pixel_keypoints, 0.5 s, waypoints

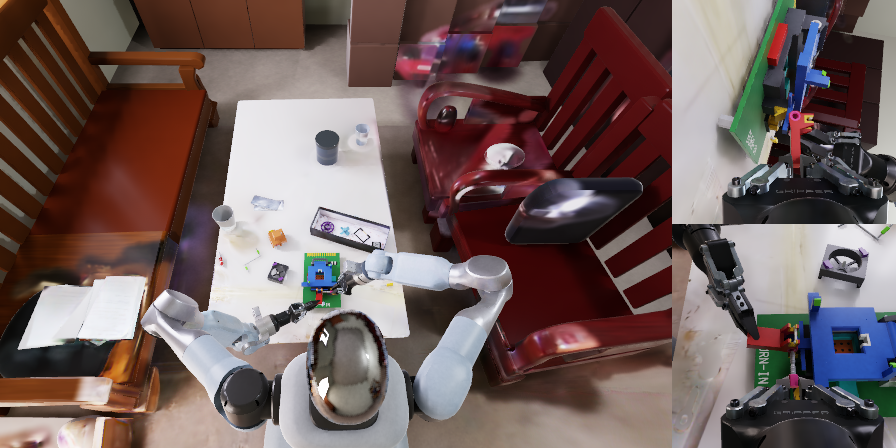R -14 266 1385, -54 44 72, 1 -85 53, 11. L -70 302 1356, 87 -34 37, 2 -72 -70, 10. Camera 1383, 2 -53 -85

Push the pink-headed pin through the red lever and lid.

R512586500495604502496597497 L454636500482614503482618497
